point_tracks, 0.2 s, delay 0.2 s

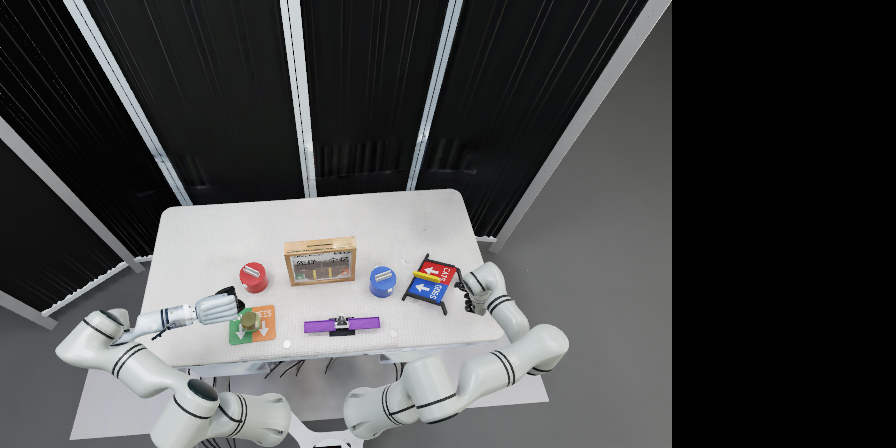R 397 206 1240, -42 -40 81, 71 40 57, 25, tips -16 97 110, -32 119 134, -29 87 77, -41 86 60, -60 81 54. L -308 222 1142, 9 4 100, 99 10 -9, 0, tips 13 98 100, 39 103 131, 36 84 80, 49 85 63, 64 81 53. Camera 1233, -1 -55 -83
0: (485.5, 308.9, 1.143)
1: (454.4, 285.1, 1.227)
2: (461.8, 289.4, 1.253)
3: (-0.016, 0.097, 0.110)
4: (-0.032, 0.119, 0.134)
5: (-0.029, 0.087, 0.077)
6: (-0.041, 0.086, 0.060)
7: (-0.060, 0.081, 0.054)
10: (217.0, 305.1, 1.022)
11: (236.1, 298.6, 1.141)
12: (229.6, 297.8, 1.143)
13: (0.013, 0.098, 0.100)
14: (0.039, 0.103, 0.131)
15: (0.036, 0.084, 0.080)
16: (0.049, 0.085, 0.063)
17: (0.064, 0.081, 0.053)

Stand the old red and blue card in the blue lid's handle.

0: (483.1, 310.5, 1.156)
1: (453.6, 284.7, 1.237)
2: (457.4, 291.3, 1.263)
3: (-0.016, 0.097, 0.109)
4: (-0.032, 0.120, 0.134)
7: (-0.060, 0.081, 0.055)
10: (217.0, 305.1, 1.022)
11: (236.1, 298.6, 1.141)
12: (229.7, 297.8, 1.143)
13: (0.013, 0.098, 0.101)
14: (0.039, 0.102, 0.131)
